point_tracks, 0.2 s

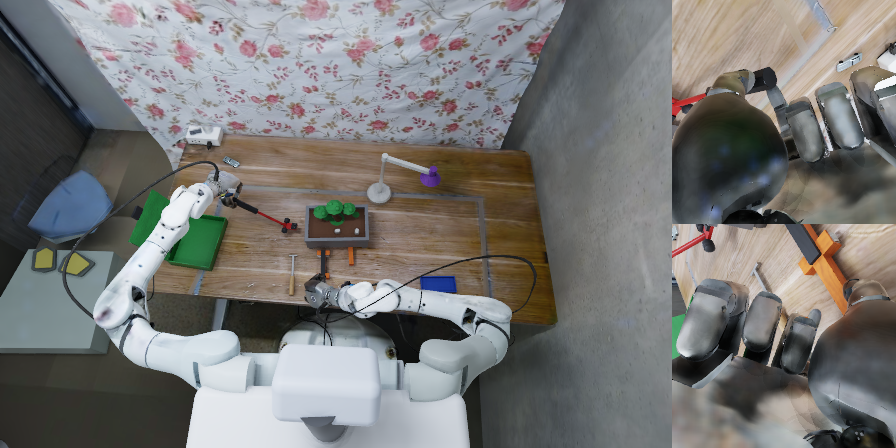R -47 230 1389, 8 9 99, 100 5 -8, 32, tips 30 -138 245, 30 -181 245, 29 -143 144, 51 -139 138, 63 -148 117. L -351 -82 1404, -10 48 87, 5 -87 48, 17, tips -41 155 227, -40 183 227, -14 157 133, 6 159 130, 24 168 117. Camera 1392, -1 -46 -89
0: (318.2, 293.3, 1.270)
1: (315.1, 290.0, 1.391)
2: (329.9, 291.0, 1.387)
3: (0.030, -0.138, 0.245)
4: (0.030, -0.181, 0.245)
5: (0.029, -0.143, 0.144)
6: (0.051, -0.139, 0.138)
7: (0.063, -0.148, 0.117)
10: (231.1, 180.9, 1.299)
11: (236.4, 196.0, 1.413)
12: (234.6, 205.0, 1.395)
13: (-0.041, 0.155, 0.227)
14: (-0.040, 0.183, 0.227)
15: (-0.014, 0.157, 0.133)
16: (0.006, 0.159, 0.130)
17: (0.024, 0.168, 0.117)

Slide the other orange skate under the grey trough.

0: (318.1, 293.4, 1.270)
1: (315.1, 290.1, 1.391)
2: (329.7, 291.1, 1.387)
7: (0.063, -0.149, 0.117)
10: (233.5, 185.9, 1.312)
11: (238.3, 202.6, 1.421)
12: (237.3, 207.4, 1.412)
